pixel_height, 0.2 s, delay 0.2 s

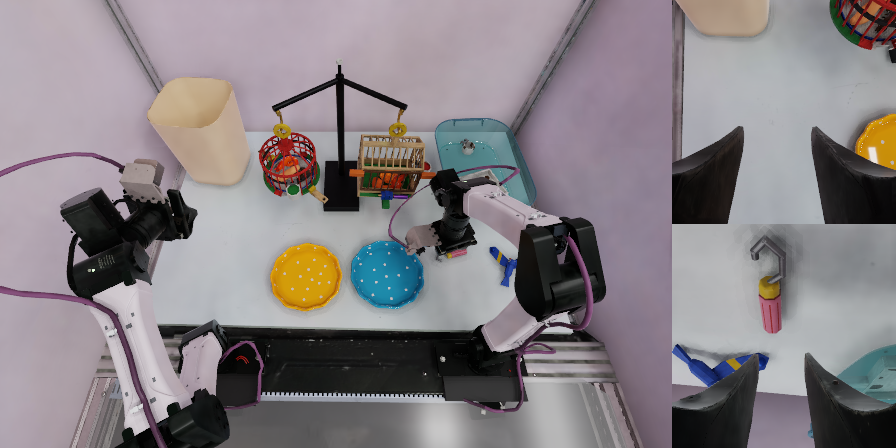R 306 784 406, 11 99 3, -27 0 96, 32. L -342 564 375, 12 42 90, 99 0 -13, 48. Camera 849, -2 86 51, 100 3 0

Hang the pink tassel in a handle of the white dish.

R457250034500500500501 L181210286500500500501
